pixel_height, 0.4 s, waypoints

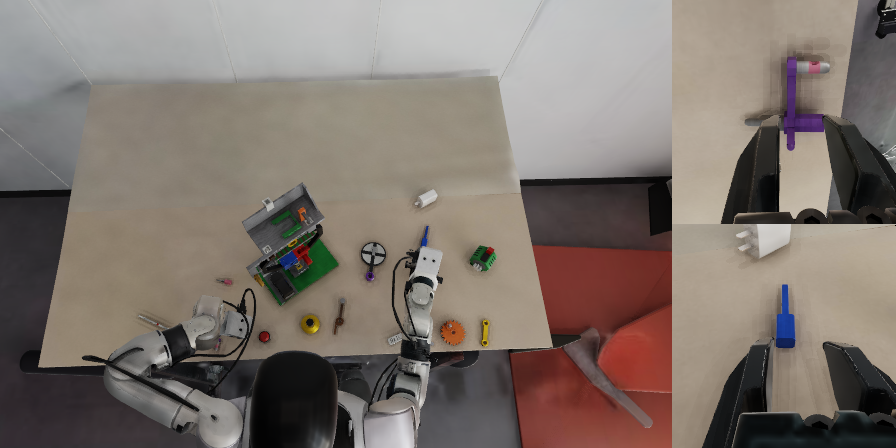R 231 1060 361, 23 48 85, 97 -4 -24, 29. L -280 1040 156, -21 97 -13, -8 -15 -99, 24. Camera 1092, 1 92 38, 100 -1 0

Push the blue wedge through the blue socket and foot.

R423253026498502506501 L208336053500500500501
